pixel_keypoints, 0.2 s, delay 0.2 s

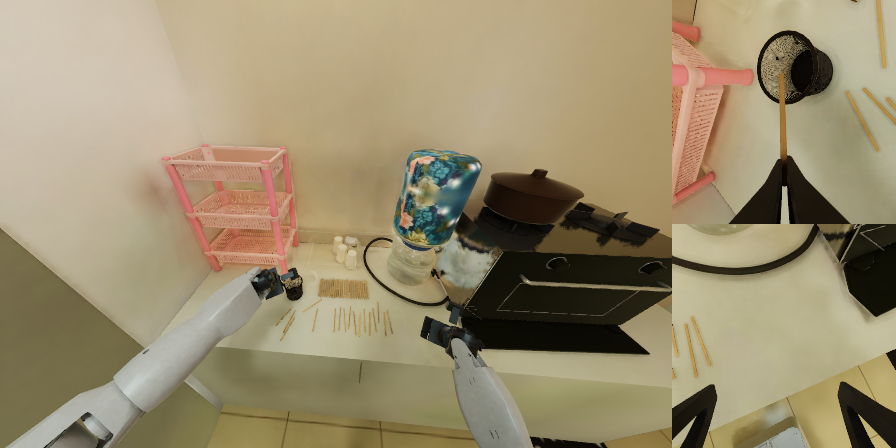R 360 373 646, 24 35 91, 89 29 -35, 89. L -251 254 791, -5 35 93, 39 87 -31, 4. Base. Camera 853, 2 -83 -56

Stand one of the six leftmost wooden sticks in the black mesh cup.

R615672500587650500621673500 L437590524444598517443594514 B500500500
